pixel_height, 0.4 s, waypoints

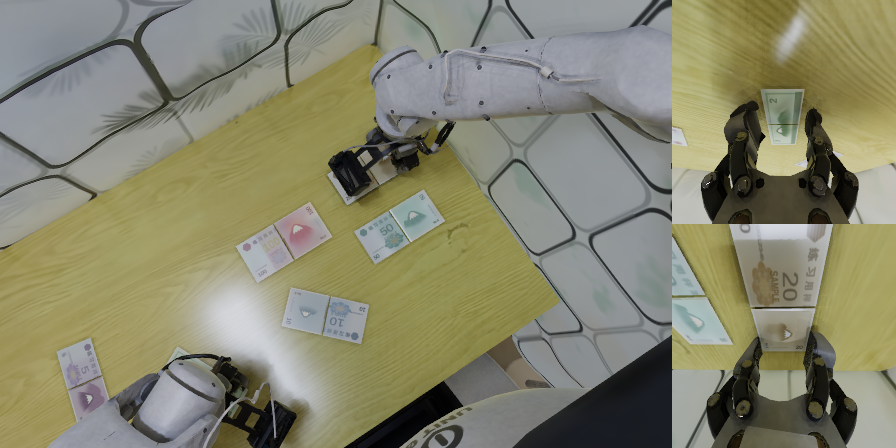R 99 895 340, 0 100 0, -53 0 85, 61. L -182 891 -65, 0 100 0, -49 0 -87, 58. Camera 912, 0 97 23, 100 0 0

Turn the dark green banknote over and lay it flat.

R392154020500500500516 L223397015500500500499
